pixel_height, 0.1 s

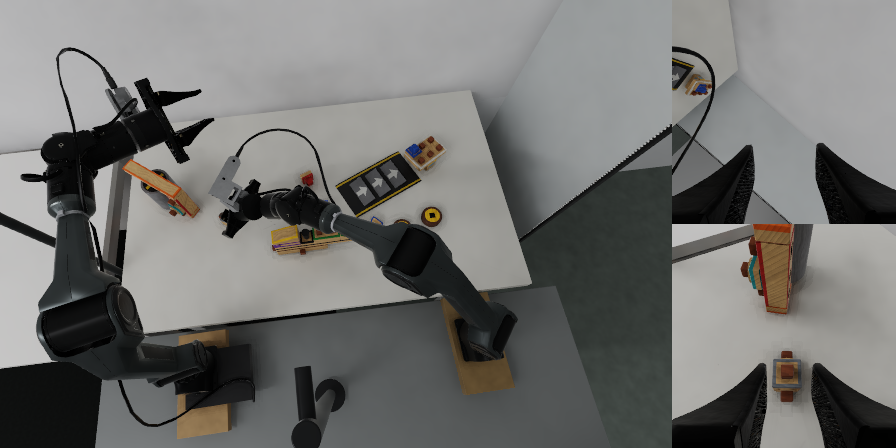R -272 813 361, -66 70 27, 37 -1 93, 36. L -255 538 439, 73 24 64, -29 -74 61, 48. Camera 908, -2 93 37, 100 2 0

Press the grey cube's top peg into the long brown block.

R228213070499500499499 L199108370500500500501
